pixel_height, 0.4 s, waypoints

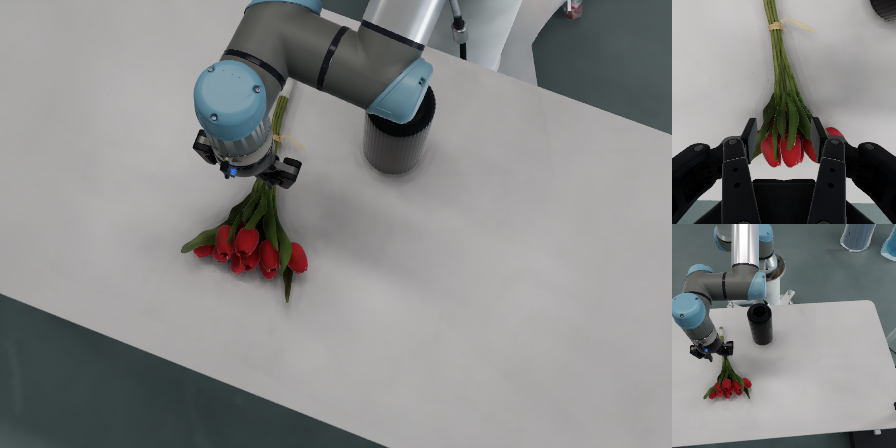R -118 1288 364, 0 100 0, 94 -1 -33, 51. Camera 1429, 0 97 22, 100 0 0

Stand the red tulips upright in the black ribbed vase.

R258186092500483500527
